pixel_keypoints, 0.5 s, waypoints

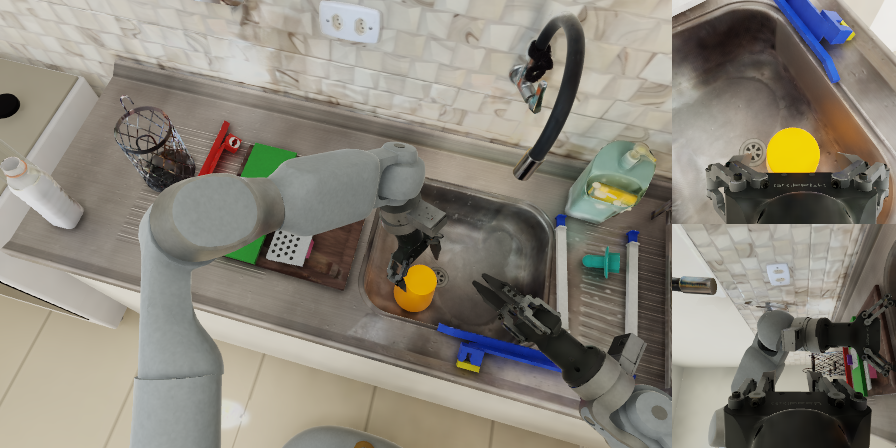R 233 92 696, -73 -65 20, -9 39 91, 37. L 181 109 937, 30 64 70, -71 64 -28, 99. Camera 1025, 0 -41 -91

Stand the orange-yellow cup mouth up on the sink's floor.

R710666500653580503641593497 L574540539565619535603561536
